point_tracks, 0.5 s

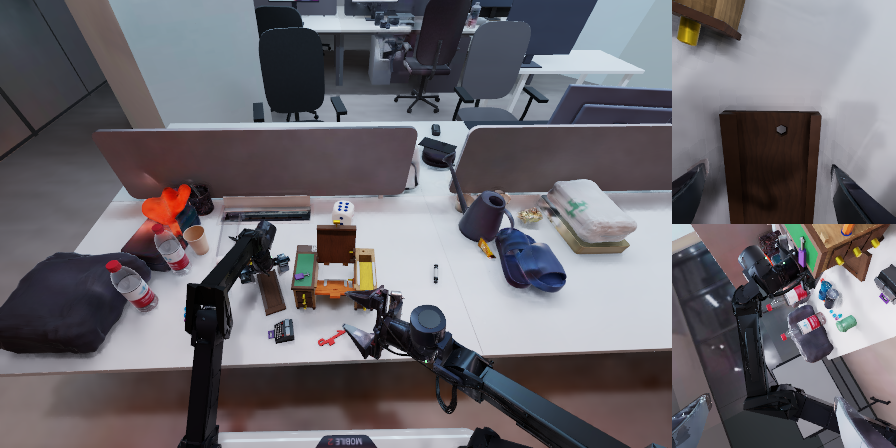R 29 195 642, -82 -22 52, -5 94 33, 82. L -236 181 984, -7 57 82, 93 -25 26, 83. Camera 865, 1 -69 -72
0: (399.7, 334.4, 0.580)
1: (350.5, 291.9, 0.626)
2: (347.7, 330.4, 0.659)
10: (262.0, 260.7, 0.886)
11: (281.6, 272.6, 0.997)
12: (251.7, 281.6, 0.971)

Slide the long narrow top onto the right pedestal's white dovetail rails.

0: (399.7, 334.4, 0.580)
1: (350.5, 291.6, 0.625)
2: (347.7, 330.7, 0.660)
10: (262.9, 262.9, 0.897)
11: (282.3, 274.2, 1.009)
12: (252.5, 283.3, 0.983)
